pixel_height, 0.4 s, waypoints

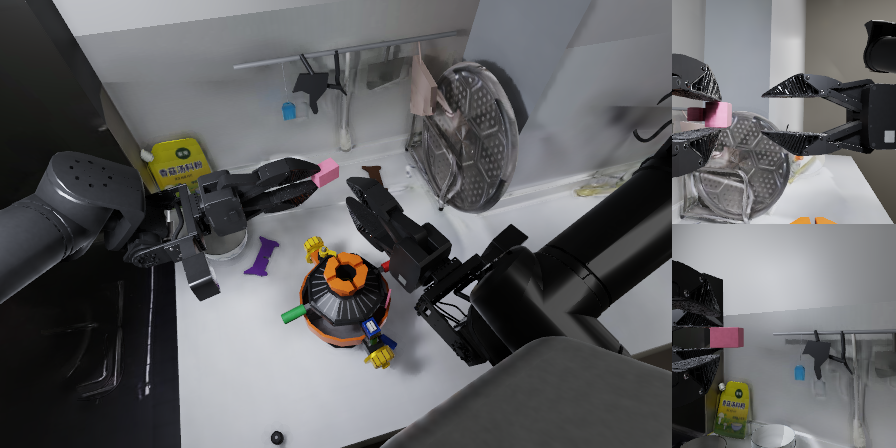R 24 427 346, -60 0 80, 0 100 -1, 40. L -35 429 379, 93 0 37, 0 100 -1, 25. Camera 766, 0 83 56, 100 0 0

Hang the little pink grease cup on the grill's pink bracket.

R353195339500500500501 L313177338500500500475
